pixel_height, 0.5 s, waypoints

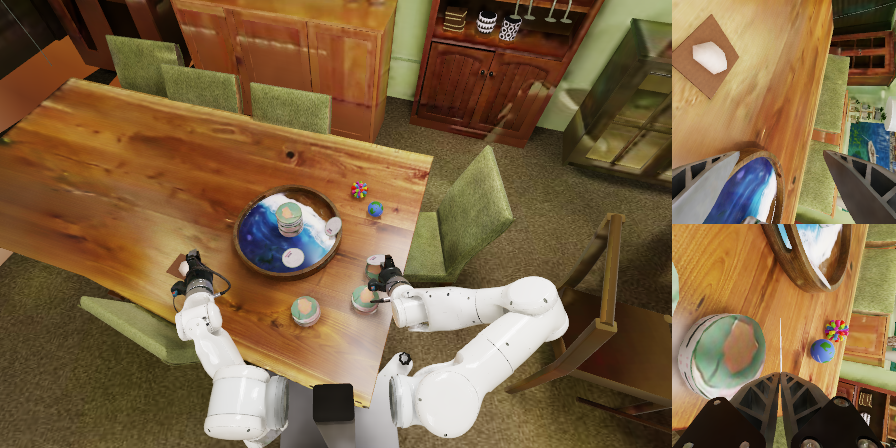R 137 1150 598, -18 59 79, -12 -81 58, 0. L -464 1062 576, -32 43 84, -15 -90 40, 68. Camera 1259, -2 83 56, 100 2 0

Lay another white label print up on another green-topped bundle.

R383267106502506499500 L200260197500500500501
